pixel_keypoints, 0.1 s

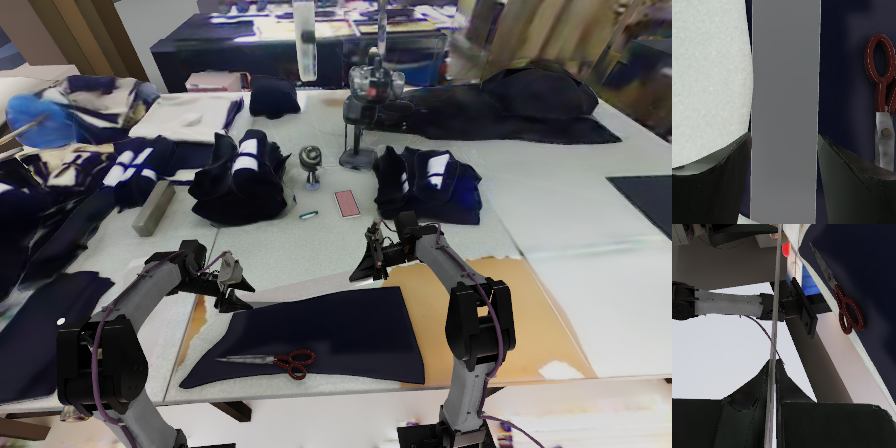R 47 140 744, -95 26 17, 30 62 72, 2. L -239 205 779, 89 26 38, 7 74 -67, 49. Camera 853, -1 -68 -73

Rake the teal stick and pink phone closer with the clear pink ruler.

R562563492517577498519581490 L370600500414617517416604482
